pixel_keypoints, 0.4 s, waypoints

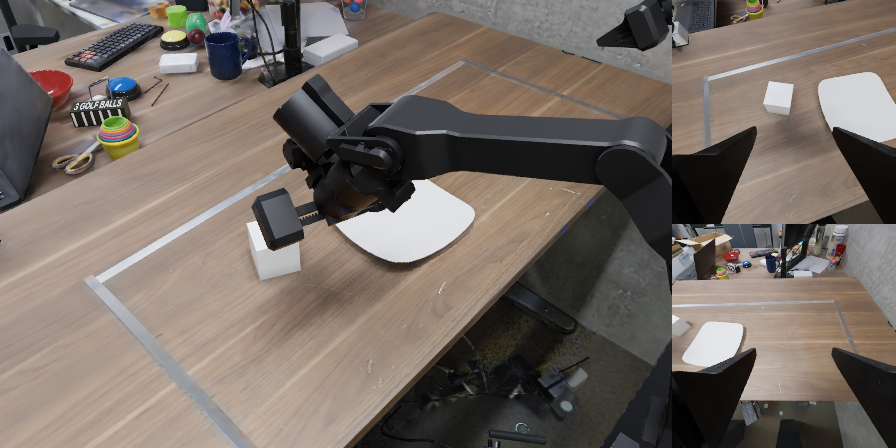R 437 -298 862, -55 13 82, 69 -48 54, 86. L -22 -12 715, -29 22 93, 88 -32 35, 86. Camera 643, -1 -74 -67

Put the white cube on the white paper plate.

L455478612483503588411530608
